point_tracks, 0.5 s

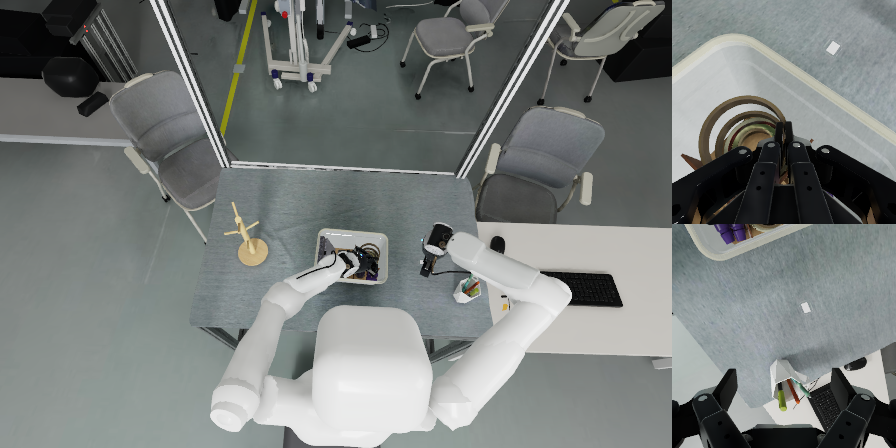R 307 110 1098, 16 35 92, 43 -87 26, 88. L 149 136 1301, 58 2 81, 56 72 -42, 5. Camera 1291, 2 -48 -88
0: (435.0, 247.5, 0.987)
1: (424.9, 273.2, 1.084)
2: (436.8, 243.5, 1.112)
10: (358.3, 262.0, 1.203)
11: (376.9, 262.1, 1.296)
12: (372.9, 257.2, 1.306)

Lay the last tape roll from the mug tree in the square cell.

0: (435.0, 247.4, 0.987)
1: (424.9, 273.4, 1.084)
2: (436.9, 243.2, 1.112)
10: (357.9, 263.9, 1.216)
11: (375.9, 263.5, 1.309)
12: (372.7, 259.5, 1.318)
